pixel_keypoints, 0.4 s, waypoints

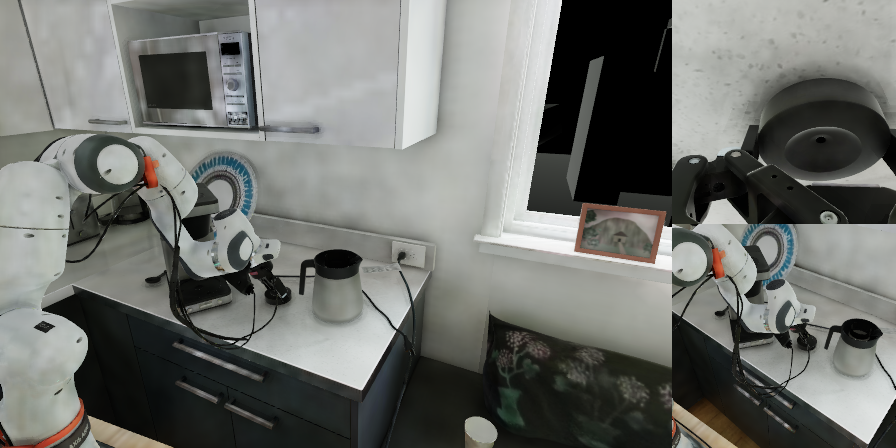R -187 230 1211, 34 75 56, -64 -25 72, 87. Camera 649, -2 -94 -35

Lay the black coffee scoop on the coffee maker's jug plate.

R427568498452615498435595499
